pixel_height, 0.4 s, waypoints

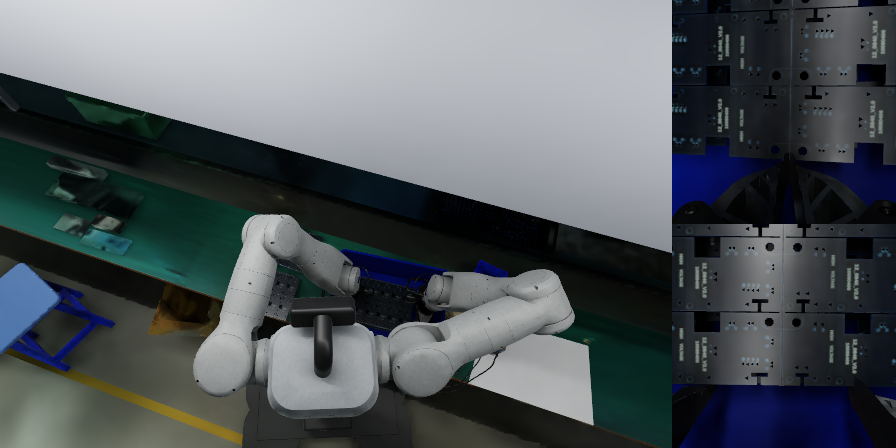R 287 1282 359, -18 98 4, 24 0 97, 82. L 86 1282 412, 22 97 9, -21 14 -97, 5. Camera 1321, 1 88 48, 100 -1 0

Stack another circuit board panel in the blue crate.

R410310039501497505500 L361298039499501497499
